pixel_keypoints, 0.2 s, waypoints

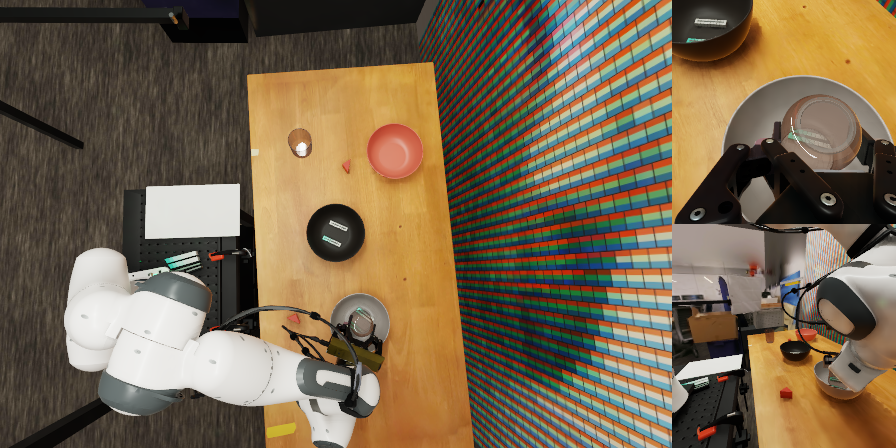R 73 275 1139, 26 -59 77, 93 36 -4, 65. Camera 1246, 1 -11 -99

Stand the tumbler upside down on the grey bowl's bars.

R516701500508637500544658500
